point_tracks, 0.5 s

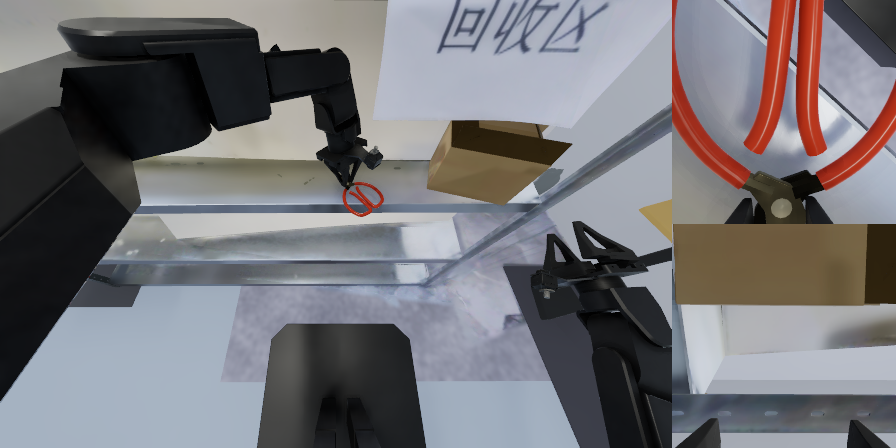R 446 18 408, -4 -88 47, 0 -47 -88, 51. L 26 -109 525, 16 66 73, -72 59 -37, 20. Base. Camera 436, 0 -50 -87
0: (606.4, 298.4, 0.351)
1: (549.8, 240.9, 0.439)
2: (584.9, 225.0, 0.377)
10: (339.5, 133.2, 0.437)
11: (340.9, 184.3, 0.518)
12: (352.2, 176.1, 0.532)
base: (0.000, 0.000, 0.000)

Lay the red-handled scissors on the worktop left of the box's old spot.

0: (606.6, 298.4, 0.351)
1: (549.9, 240.9, 0.439)
2: (584.8, 225.0, 0.377)
10: (338.7, 136.4, 0.442)
11: (343.6, 184.6, 0.526)
12: (349.2, 180.4, 0.533)
